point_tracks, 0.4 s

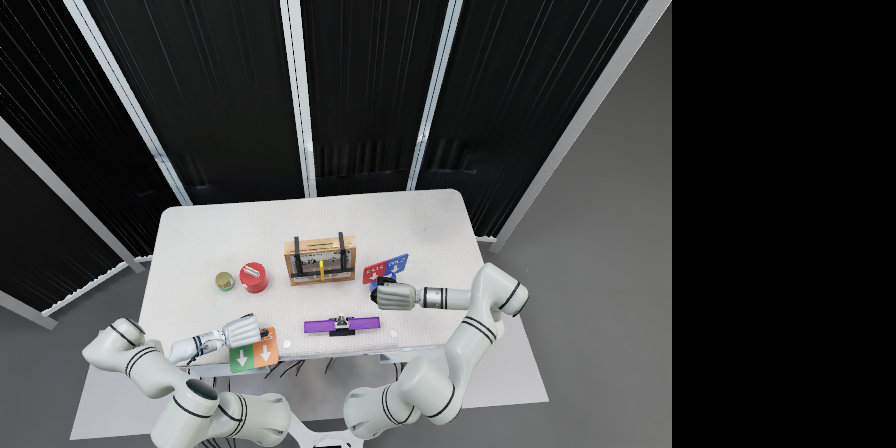R 143 191 1154, -13 1 99, -96 23 -13, 24, tips -16 97 109, -32 119 134, -29 87 77, -41 86 60, -60 81 54. L -275 349 1233, 1 43 90, 99 -13 5, 74, tips 22 80 127, 43 141 142, 36 84 80, 49 85 63, 64 81 53. Camera 1233, -1 -55 -83
0: (394.7, 293.9, 1.035)
1: (390.1, 285.2, 1.157)
2: (376.4, 288.9, 1.151)
3: (-0.016, 0.097, 0.109)
4: (-0.032, 0.119, 0.134)
5: (-0.029, 0.087, 0.077)
6: (-0.041, 0.086, 0.060)
7: (-0.060, 0.081, 0.054)
10: (242.4, 325.0, 1.125)
11: (265.3, 330.0, 1.236)
12: (236.3, 334.2, 1.231)
13: (0.022, 0.080, 0.127)
14: (0.043, 0.141, 0.142)
15: (0.036, 0.084, 0.080)
16: (0.049, 0.085, 0.063)
17: (0.064, 0.081, 0.053)

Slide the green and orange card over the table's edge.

0: (394.7, 293.9, 1.035)
1: (390.8, 285.0, 1.157)
2: (375.7, 289.1, 1.151)
4: (-0.032, 0.119, 0.133)
7: (-0.060, 0.081, 0.055)
10: (237.8, 322.6, 1.101)
11: (255.1, 330.2, 1.208)
12: (239.3, 332.9, 1.205)
13: (0.019, 0.089, 0.119)
14: (0.043, 0.126, 0.140)
